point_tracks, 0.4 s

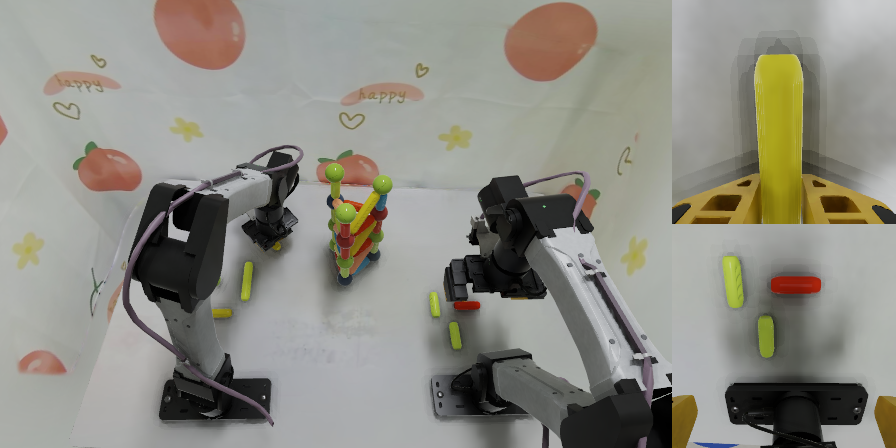R 260 122 715, 2 53 85, 100 -3 0, 93. L -146 37 929, -11 44 89, 74 -56 37, 17. Camera 829, -1 -52 -85
0: (508.4, 262.6, 0.614)
1: (452.7, 294.6, 0.716)
2: (517.4, 293.0, 0.715)
10: (269.6, 215.8, 0.823)
11: (278.0, 235.5, 0.936)
12: (265.1, 244.9, 0.923)

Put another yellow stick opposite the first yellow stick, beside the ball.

0: (508.4, 262.6, 0.614)
1: (452.5, 294.6, 0.716)
2: (517.5, 293.0, 0.715)
10: (268.8, 203.8, 0.784)
11: (277.1, 224.9, 0.898)
12: (265.7, 233.2, 0.887)
